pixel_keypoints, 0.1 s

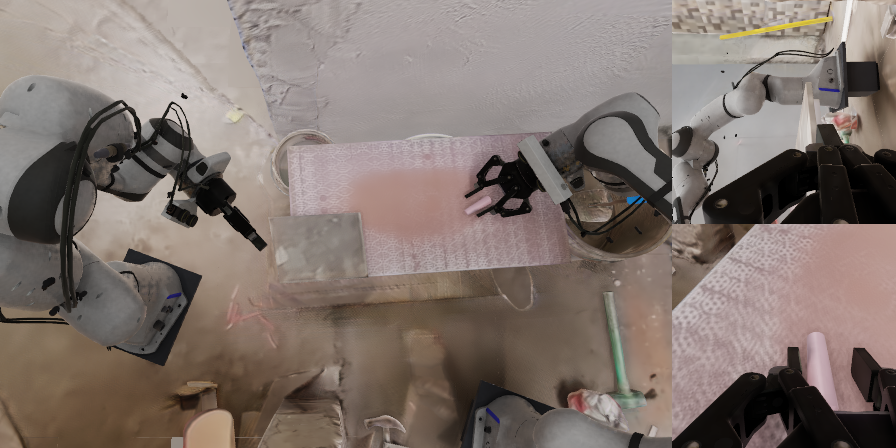R 305 -44 943, -70 48 53, -49 -86 13, 44. L -163 43 926, 69 72 -9, -3 15 99, 0. Camera 1242, 4 -18 -98

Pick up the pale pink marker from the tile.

R690426500646487500633453500 L387470500
